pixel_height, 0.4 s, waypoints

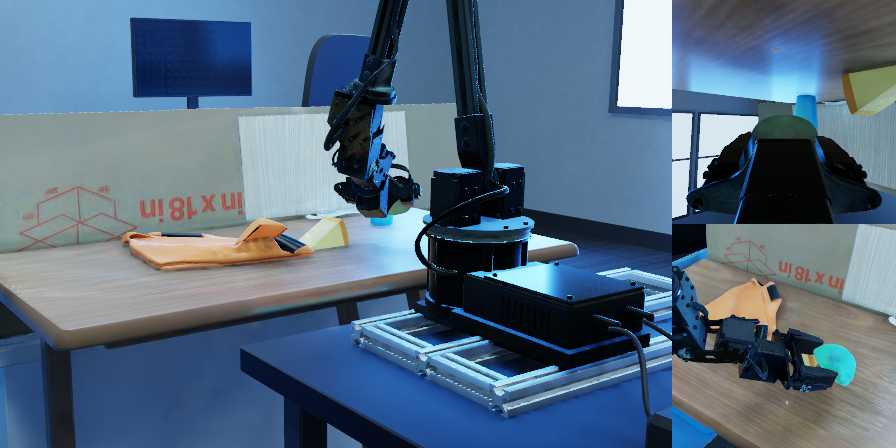R 60 152 1012, 24 36 90, -97 4 24, 53. Camera 218, 0 18 98, 100 -1 0

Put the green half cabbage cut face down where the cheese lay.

R386219038498505505489
